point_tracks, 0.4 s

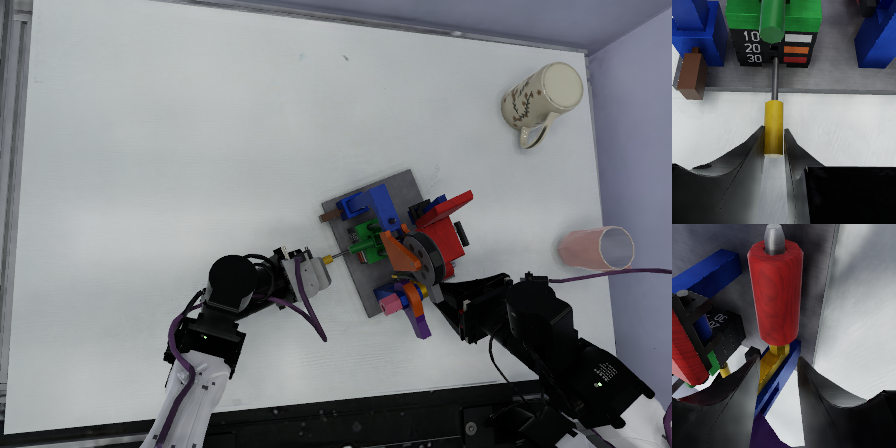R 176 120 671, -39 -36 85, 19 87 45, 27. L -33 68 659, 80 -30 52, 39 92 -7, 13. Camera 700, 23 -12 -97
0: (489.6, 336.1, 0.570)
1: (438.0, 283.0, 0.661)
2: (440.0, 304.8, 0.682)
10: (251.2, 292.4, 0.597)
11: (320.4, 273.7, 0.657)
12: (312.8, 255.3, 0.660)

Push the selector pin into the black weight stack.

0: (489.7, 336.0, 0.569)
1: (438.0, 282.7, 0.660)
2: (439.9, 304.8, 0.682)
10: (252.3, 291.7, 0.596)
11: (319.8, 268.4, 0.657)
12: (315.1, 257.4, 0.658)
